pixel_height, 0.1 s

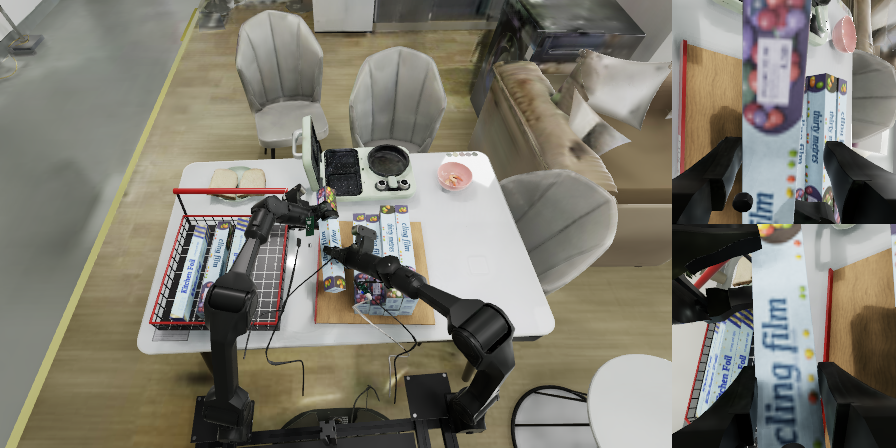R -12 877 508, -63 53 57, 71 68 16, 41. L -41 850 598, 65 69 33, 73 -68 -3, 61. Camera 1055, -1 82 57, 100 1 0

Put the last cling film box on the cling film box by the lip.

R335252179501500497481 L319222209500499502501
